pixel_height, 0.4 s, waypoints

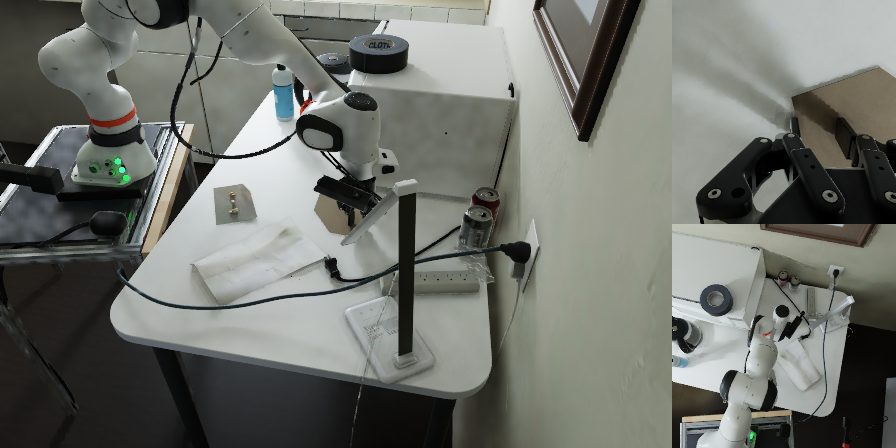R 55 781 926, 0 100 4, -82 -2 57, 40. Camera 795, 0 64 76, 100 0 0

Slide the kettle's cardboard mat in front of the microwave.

R335223003498510504499
